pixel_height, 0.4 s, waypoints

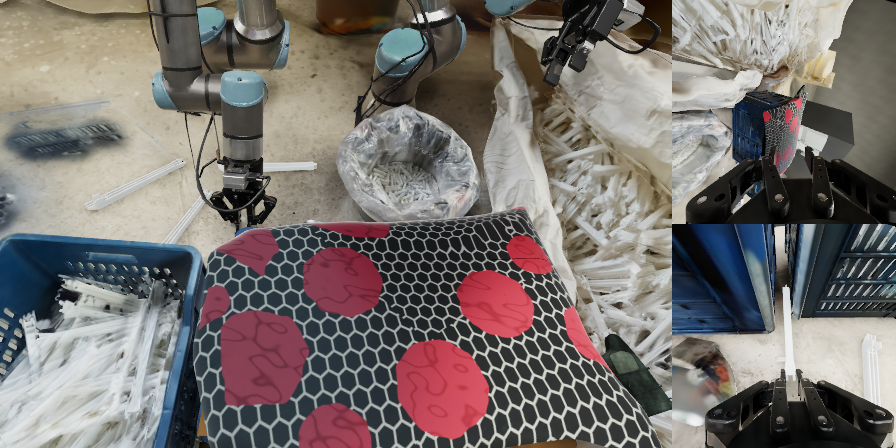R -149 795 487, -4 88 -48, -100 -1 7, 18. L 379 419 569, -38 36 -85, 17 -88 -45, 49. Camera 842, 5 84 54, 100 -6 0

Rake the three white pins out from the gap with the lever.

R235271038499499499482 L564071423500500500499
